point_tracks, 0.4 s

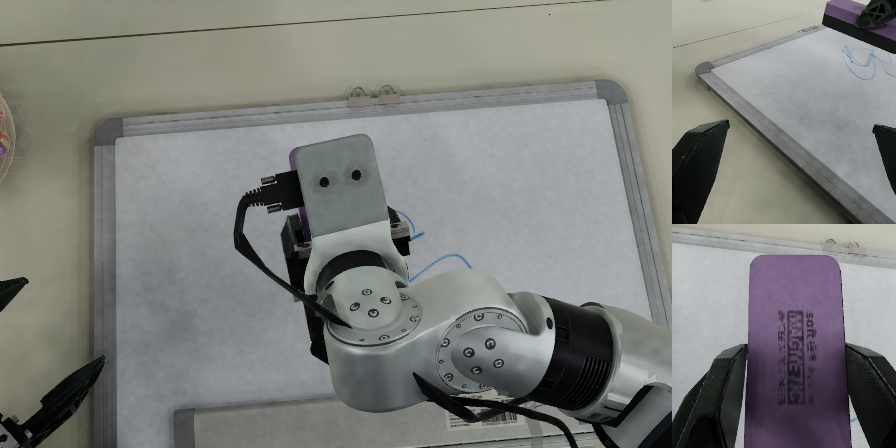R -1 -6 630, -14 -43 89, 98 -19 6, 48. L -203 75 615, 66 -60 45, 74 61 -28, 82. Camera 672, 0 -32 -95
0: (362.0, 299.6, 0.523)
1: (288.1, 224.7, 0.628)
2: (379.6, 206.9, 0.632)
10: (-96.6, 448.9, 0.562)
11: (99.4, 375.3, 0.601)
12: (6.9, 283.6, 0.629)

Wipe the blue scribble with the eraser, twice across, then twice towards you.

0: (241.7, 330.3, 0.531)
1: (222.4, 250.8, 0.639)
2: (256.3, 245.3, 0.641)
10: (-96.4, 448.6, 0.562)
11: (99.6, 375.1, 0.601)
12: (7.1, 283.3, 0.629)
